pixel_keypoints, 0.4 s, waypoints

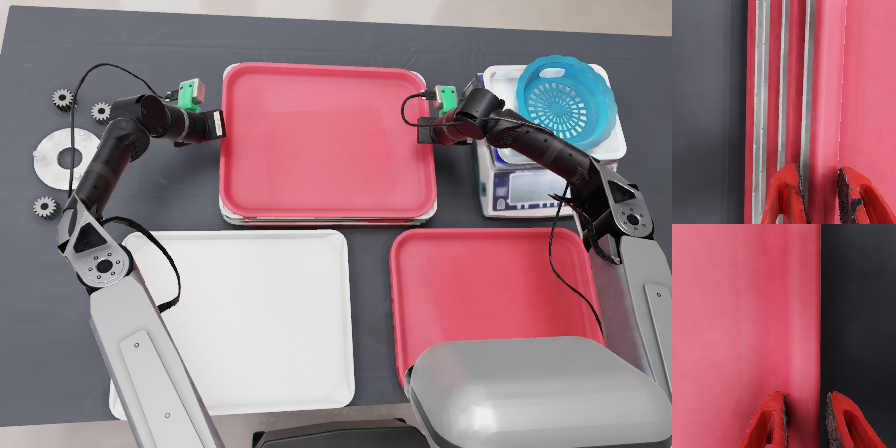R 203 -178 1042, -12 0 99, 99 1 12, 12. L -234 -180 986, 33 -7 94, 93 -13 -33, 12. Camera 1010, 13 -27 -95

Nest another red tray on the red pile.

R615358500590375501599375499 L349356500389364502381368498
